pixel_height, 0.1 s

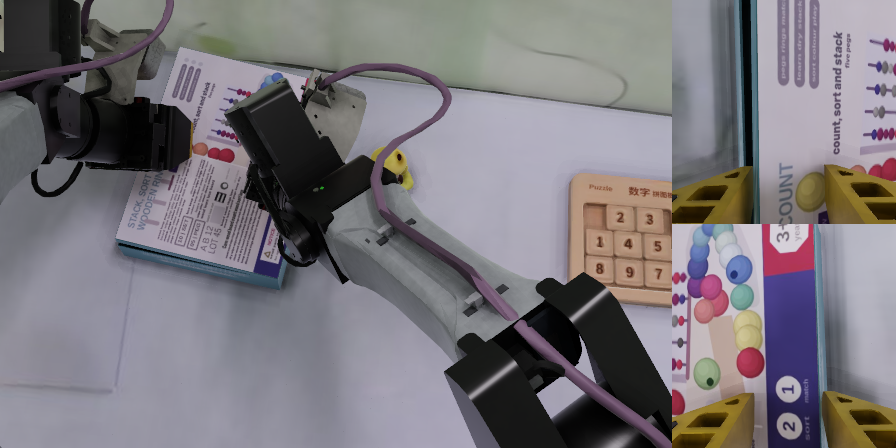R -43 772 348, -16 83 54, 92 32 -22, 34. L -175 767 381, 40 86 33, 92 -35 -20, 35. Camera 817, 0 94 35, 100 0 0

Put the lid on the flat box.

R306176042499502497501 L152138050502498503499
